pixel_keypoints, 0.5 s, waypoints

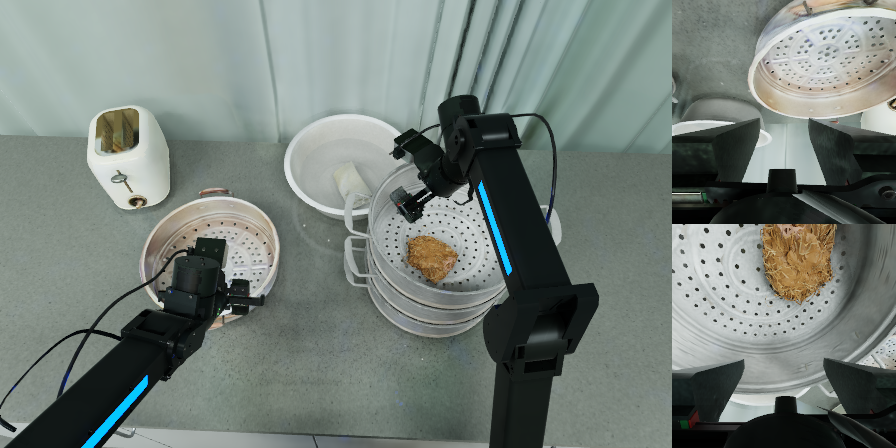R 150 -45 826, -25 28 93, -77 52 -37, 83. L -199 110 818, 6 -15 99, -100 -8 5, 44. Camera 949, -1 -54 -84

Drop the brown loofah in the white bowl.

R636478500619498500584548483 L367625500374589500407594500
